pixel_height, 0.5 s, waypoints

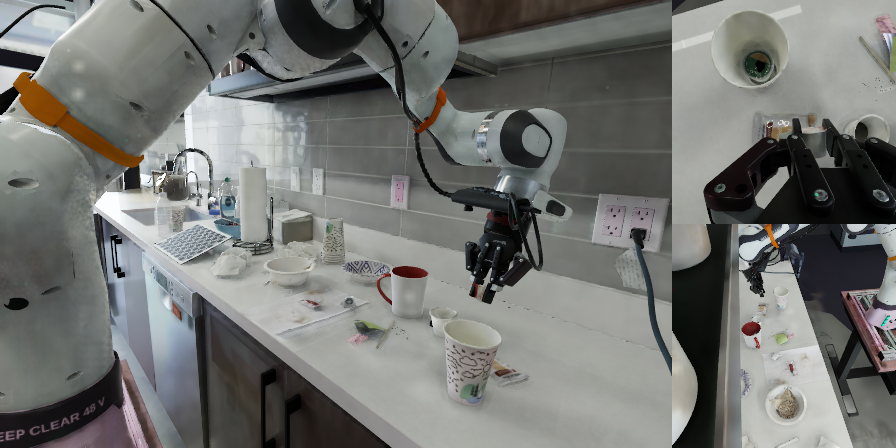R 281 254 615, -30 94 -16, -43 2 90, 27. Camera 396, 1 21 98, 100 -3 0

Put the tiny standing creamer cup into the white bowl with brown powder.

R379258155508502487499
